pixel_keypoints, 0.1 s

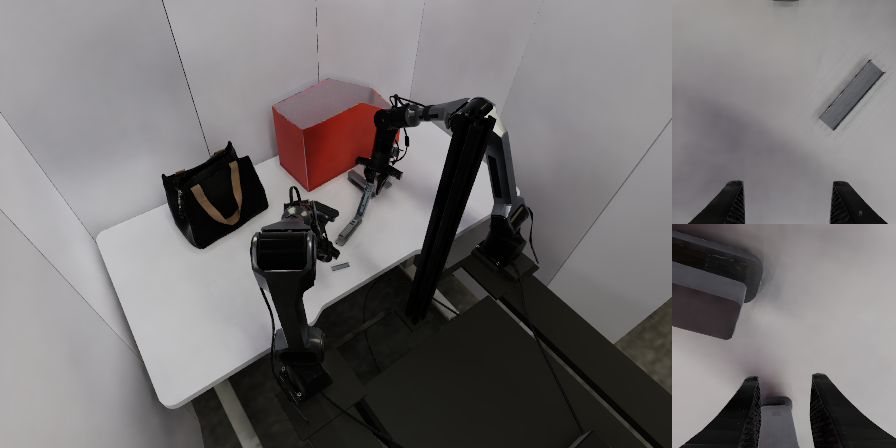R 116 -108 1280, -13 82 56, 85 39 -36, 22. L -47 77 1101, 13 46 88, 85 41 -34, 36. Camera 992, 0 -63 -78

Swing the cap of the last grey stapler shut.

R545390494534442492540446499 L474515501492553499472537502
